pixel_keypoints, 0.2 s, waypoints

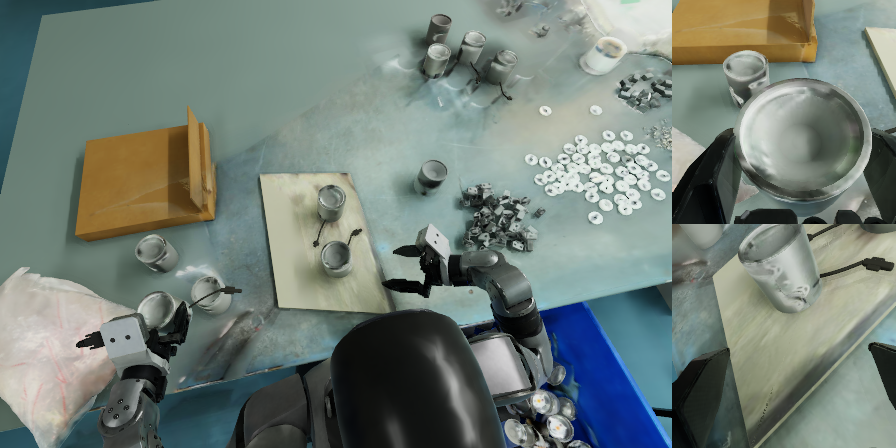R 113 85 661, -85 6 52, 37 -63 68, 80. L -288 143 554, -15 -60 78, 99 -14 8, 61. Camera 712, 0 -41 -91

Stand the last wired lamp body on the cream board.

R619565500550595497563538503 L321655570350568558327575565
